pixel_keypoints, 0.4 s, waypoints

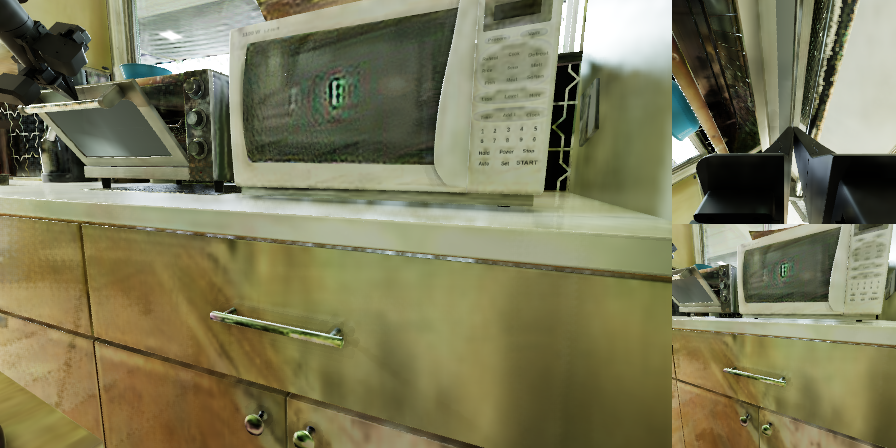R -510 -247 666, 0 48 88, -24 85 -46, 0. Camera 57, 0 -99 -16

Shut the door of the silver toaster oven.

R201210527249294522243304521
